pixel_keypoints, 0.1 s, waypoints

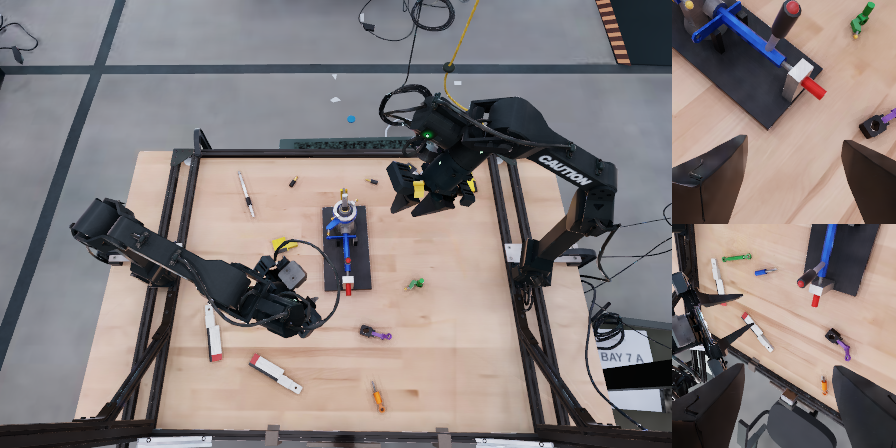R 131 -26 756, -50 56 66, 83 11 54, 48. L -64 143 879, 53 1 85, 64 65 -40, 50. Camera 1023, -2 -40 -92

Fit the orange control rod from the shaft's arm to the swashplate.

R598448509545517496576520500 L430616497476626499463576488
